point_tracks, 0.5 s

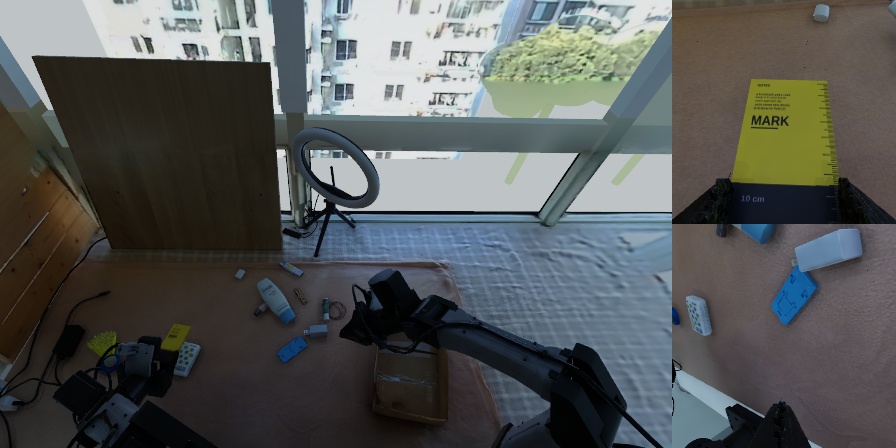R 19 255 780, -71 38 59, 67 63 39, 2. L -404 309 787, 11 -29 95, 99 12 -8, 49. Camera 902, 3 -68 -73
0: (384.9, 322.0, 0.708)
1: (341.2, 330.4, 0.775)
2: (347.3, 335.0, 0.784)
10: (129.7, 394.1, 0.673)
11: (179.1, 356.8, 0.785)
12: (151.5, 352.4, 0.790)

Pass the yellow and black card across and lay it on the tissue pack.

0: (390.7, 322.5, 0.702)
1: (336.1, 329.5, 0.729)
2: (339.9, 333.8, 0.744)
10: (136.1, 405.4, 0.708)
11: (183.8, 367.0, 0.814)
12: (160.0, 361.4, 0.822)
